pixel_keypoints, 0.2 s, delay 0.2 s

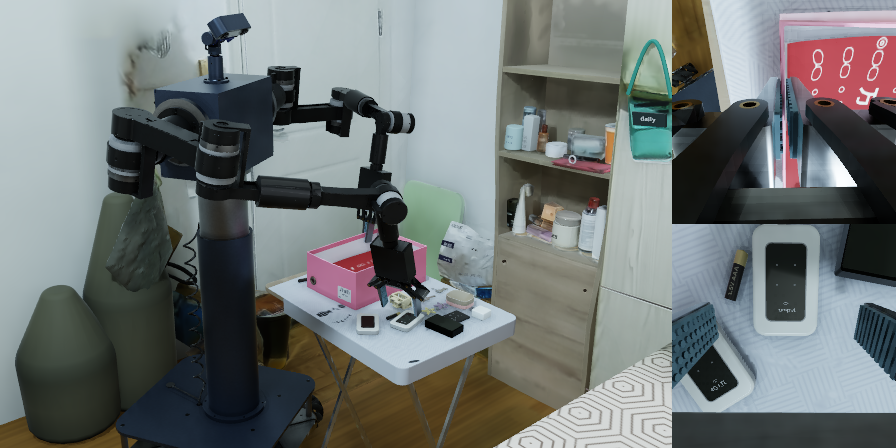R 163 213 1794, 18 82 55, 82 19 -54, 84. L 93 39 2157, -12 96 24, 67 25 -70, 3. Camera 869, 0 -94 -34

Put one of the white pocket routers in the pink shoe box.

R558573505546622505582637506 L536461500533520501529519499
